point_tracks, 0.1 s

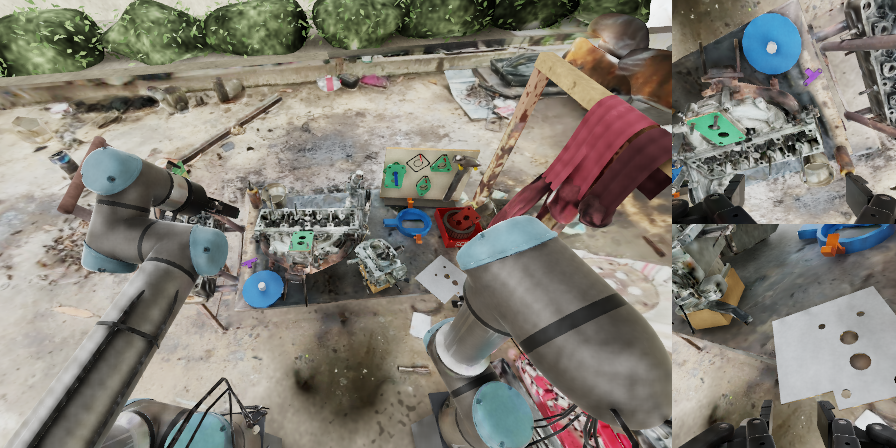R 398 250 931, -56 15 81, 79 -18 58, 40. L -291 -36 745, 20 15 97, -94 -25 23, 82. Camera 924, -2 -63 -77
0: (497.3, 304.6, 0.833)
1: (454.2, 304.9, 0.913)
2: (464.5, 298.5, 0.948)
10: (191.1, 199.2, 0.629)
11: (206.5, 205.5, 0.757)
12: (240.2, 215.1, 0.733)

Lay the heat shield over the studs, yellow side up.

0: (496.7, 311.4, 0.839)
1: (453.2, 302.1, 0.920)
2: (463.5, 304.2, 0.953)
10: (191.1, 199.2, 0.628)
11: (206.6, 205.5, 0.757)
12: (240.1, 215.0, 0.733)
